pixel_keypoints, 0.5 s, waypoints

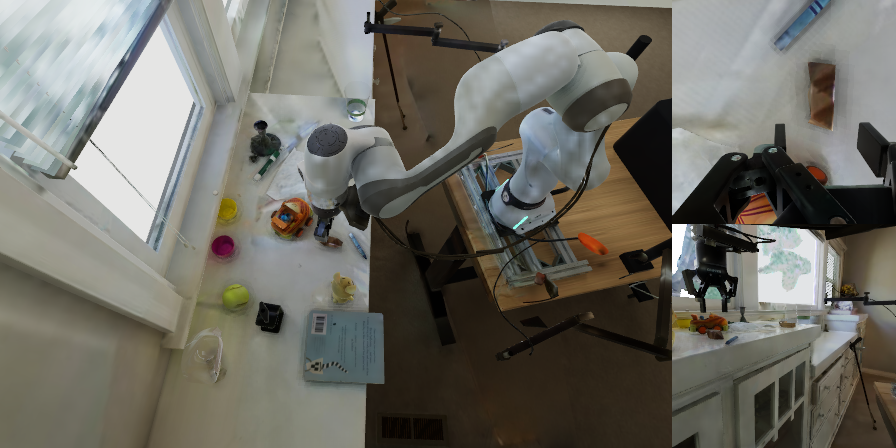R -23 8 933, -3 45 90, -25 86 -44, 56. Camera 914, 0 -45 -89

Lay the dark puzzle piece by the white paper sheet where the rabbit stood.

R491475500496492498489527502
